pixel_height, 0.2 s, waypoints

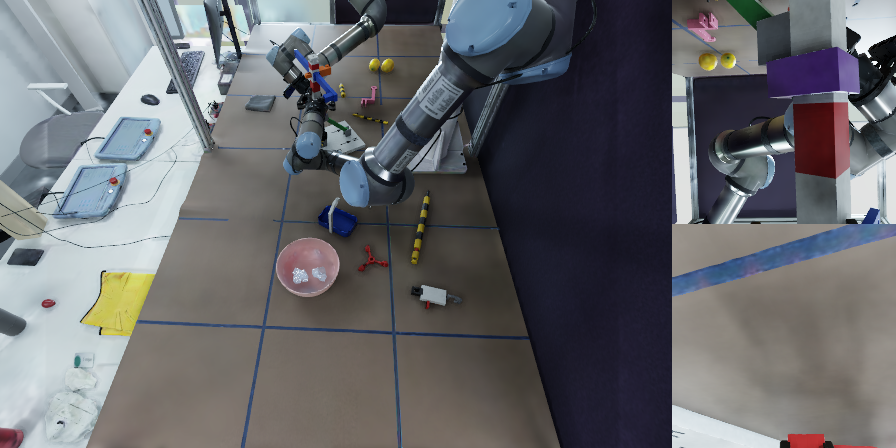R -78 962 1361, 66 71 -22, 32 0 95, 24. L -74 730 1125, 9 0 100, -100 1 9, 57. Camera 1016, -1 82 58, 100 2 0

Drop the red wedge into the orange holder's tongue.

R323107056493490512476 L319092286500500500501
